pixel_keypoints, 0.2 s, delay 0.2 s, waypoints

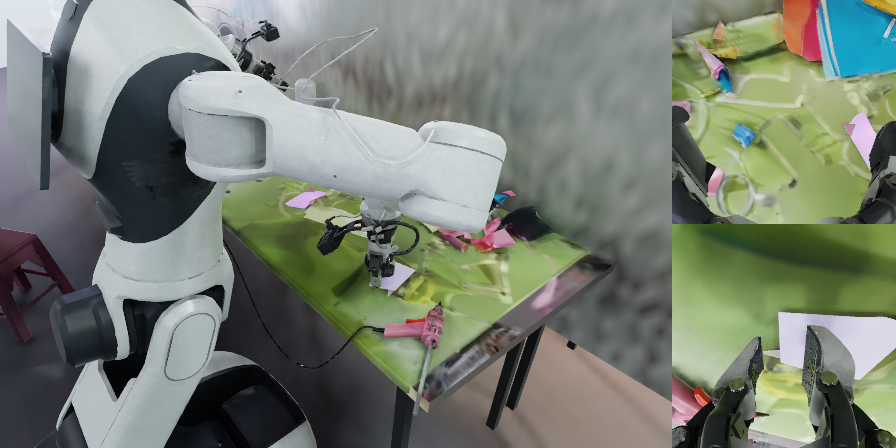R 91 118 946, 0 84 54, 29 -52 80, 30. L -161 -411 1276, 74 30 60, 41 50 -76, 120. Camera 636, -1 -84 -54

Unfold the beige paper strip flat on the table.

R546517504541590516543581491
